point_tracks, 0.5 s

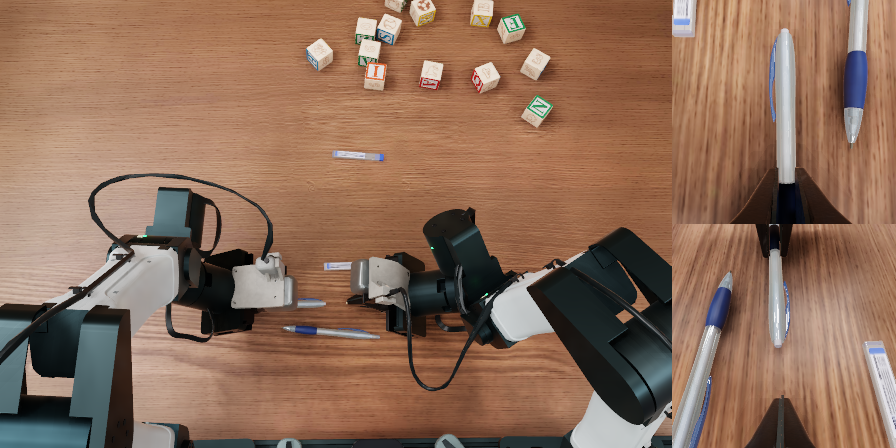R 29 106 898, -83 16 53, 2 -94 33, 1. L -95 108 894, 56 27 78, 2 94 -34, 10. Camera 898, 0 -32 -95
0: (437.4, 292.2, 0.834)
1: (356.9, 309.4, 0.895)
2: (357.1, 294.1, 0.901)
10: (202.4, 286.2, 0.800)
11: (265.8, 314.7, 0.889)
12: (266.1, 292.7, 0.899)

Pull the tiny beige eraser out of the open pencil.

0: (437.5, 292.2, 0.834)
1: (356.8, 317.4, 0.890)
2: (357.1, 286.8, 0.904)
10: (202.4, 286.2, 0.800)
11: (265.6, 319.9, 0.887)
12: (266.1, 287.7, 0.902)
